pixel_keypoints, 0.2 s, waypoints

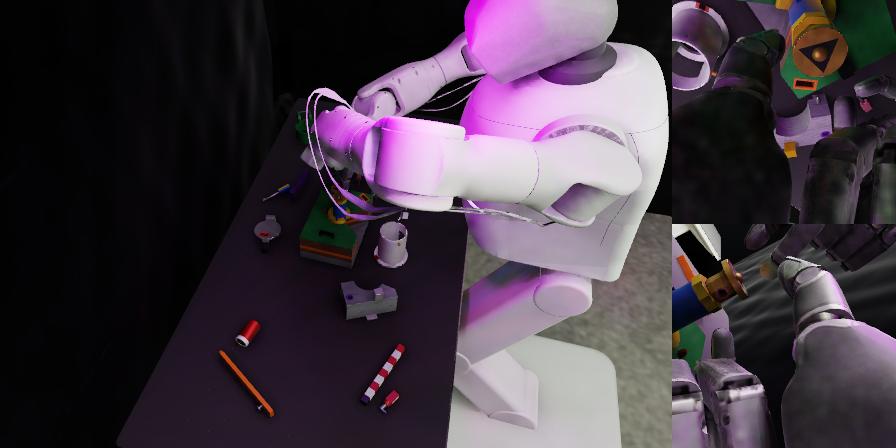R 33 -142 1281, 9 60 -79, 43 -74 -51, 52, tips -55 -62 202, -52 -125 202, -28 -77 98, -6 -78 91, 12 -85 82. L 10 -100 1200, -26 65 71, 5 -73 69, 53, tips -53 66 198, -51 129 199, -26 79 99, -6 81 93, 13 87 83. Camera 994, 0 -69 -72

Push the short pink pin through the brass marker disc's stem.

R508378500506432502521393499t500500500i500501500 L520364486506409489504444484t500501500i500499500
